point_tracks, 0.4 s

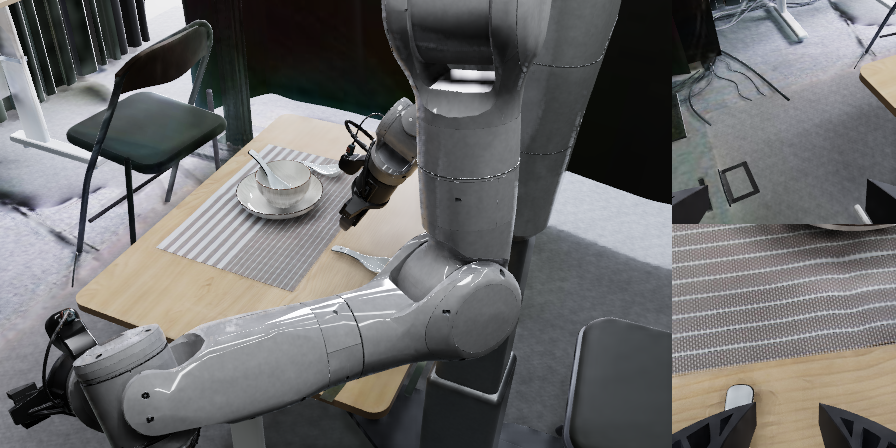R 33 -2 1325, -38 57 73, 55 -50 67, 30. L -312 173 804, -56 11 82, 74 -38 56, 80. Camera 843, 0 -81 -59
0: (380.6, 184.5, 1.238)
1: (346.5, 229.5, 1.309)
2: (360.4, 216.5, 1.342)
10: (94.1, 382.4, 0.705)
11: (105.2, 353.7, 0.832)
12: (22.0, 397.0, 0.776)

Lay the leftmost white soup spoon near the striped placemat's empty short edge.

0: (387.7, 199.9, 1.207)
1: (355.2, 247.7, 1.277)
2: (369.6, 233.9, 1.311)
